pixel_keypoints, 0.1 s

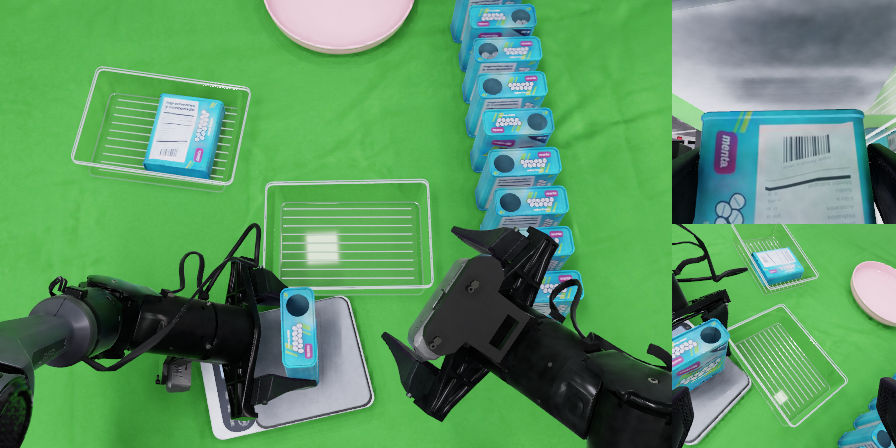R 78 53 707, -52 -33 78, 56 -83 2, 99. L -40 129 896, 76 21 61, -4 -93 38, 81. Camera 948, 0 -39 -92

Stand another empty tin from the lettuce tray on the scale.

R693691501552685500634503500 L368664516463623513465752516
